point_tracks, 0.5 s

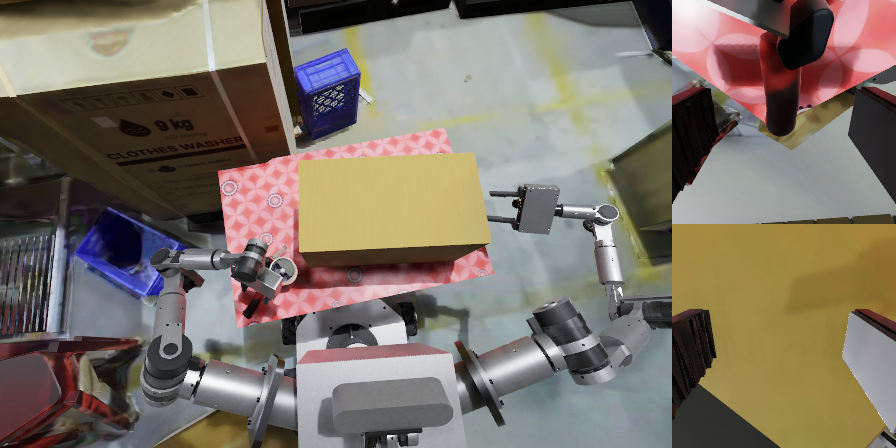R 489 -55 976, -95 -9 30, 4 92 39, 71. L -252 219 988, -21 55 81, 88 47 -9, 72. Camera 1116, 0 -28 -96
0: (536.3, 209.2, 0.940)
1: (494.8, 192.4, 0.958)
2: (490.2, 219.9, 0.994)
10: (256.8, 277.3, 0.892)
11: (269.1, 300.1, 0.984)
12: (244.2, 286.0, 0.992)

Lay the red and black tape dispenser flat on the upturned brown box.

0: (536.3, 209.1, 0.940)
1: (494.8, 192.3, 0.958)
2: (490.2, 219.9, 0.994)
10: (254.9, 283.1, 0.911)
11: (268.2, 303.6, 1.006)
12: (243.8, 289.9, 1.015)
